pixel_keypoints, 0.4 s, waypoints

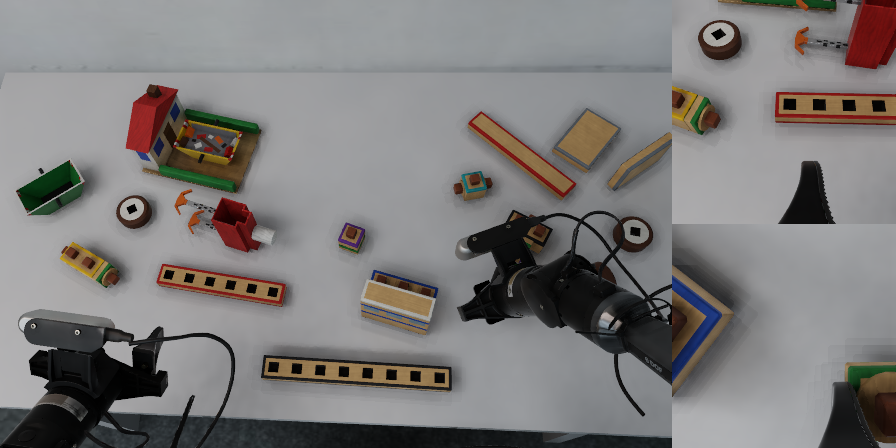R 222 99 836, -5 15 99, 94 -34 10, 30. L -240 129 703, 16 -41 90, 98 14 -11, 57. Camera 849, -6 -41 -91

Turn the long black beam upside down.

R690605506653616507666608503 L240768500329672500263655500
